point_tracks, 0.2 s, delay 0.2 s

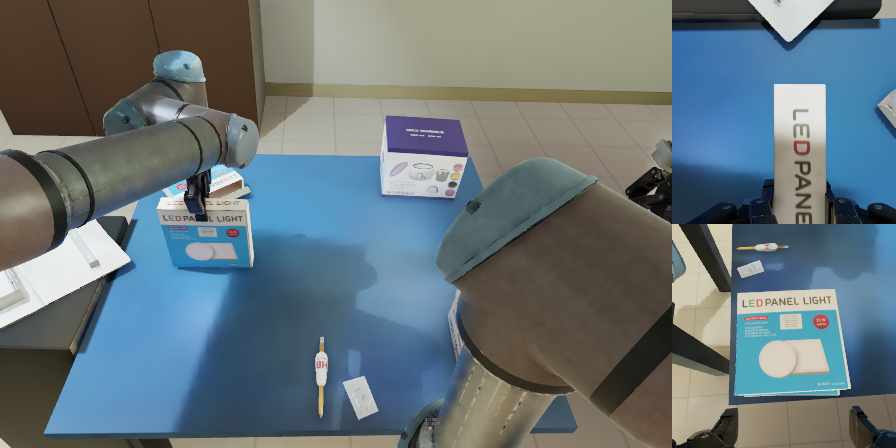R 451 34 738, -35 67 66, 4 -69 72, 87. L -272 -30 982, -5 73 68, -3 -68 73, 37. Camera 837, 4 -72 -69
0: (693.1, 190.6, 0.659)
1: (642.8, 272.7, 0.699)
2: (614.9, 222.4, 0.777)
10: (194.8, 161.4, 0.900)
11: (206.0, 200.5, 1.003)
12: (201.0, 218.9, 0.961)

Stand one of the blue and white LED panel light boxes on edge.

10: (195.4, 164.4, 0.906)
11: (206.3, 203.4, 1.008)
12: (201.4, 221.4, 0.966)
